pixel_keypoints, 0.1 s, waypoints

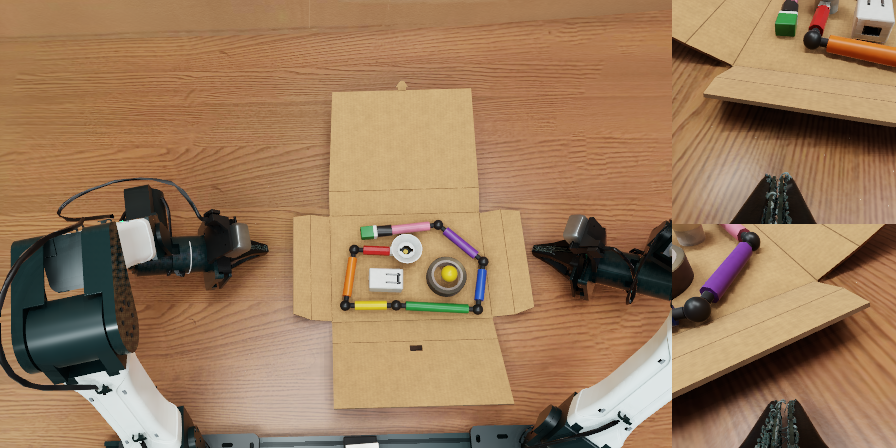R 332 45 925, -81 -20 55, 44 -83 34, 0. L -121 42 911, 89 -4 46, 21 92 -34, 0. Camera 895, -1 -36 -93

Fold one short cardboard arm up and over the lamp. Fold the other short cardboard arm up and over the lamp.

R779572495698551493702535493 L360552507436557503434535505
